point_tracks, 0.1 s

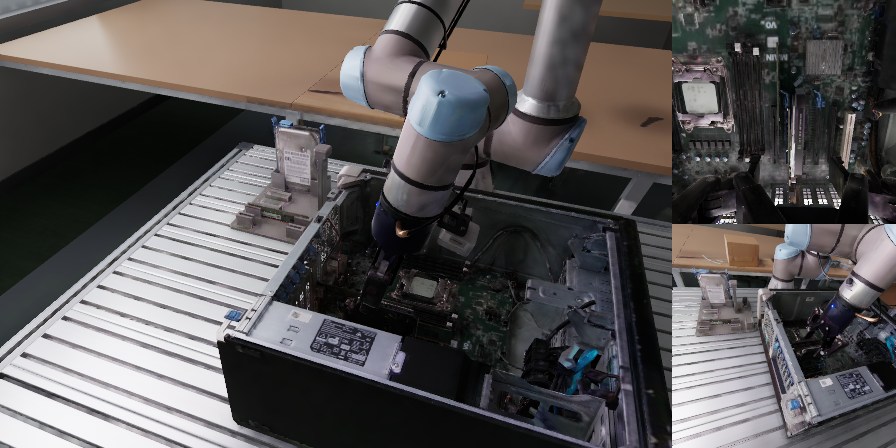R 55 98 711, -20 74 64, -35 56 -75, 67. Camera 604, 1 -81 -59
0: (399.2, 231.1, 0.634)
1: (383.7, 273.8, 0.744)
2: (365.5, 314.4, 0.678)

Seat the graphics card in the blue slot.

0: (399.7, 227.8, 0.631)
1: (383.9, 271.2, 0.740)
2: (365.7, 311.5, 0.675)
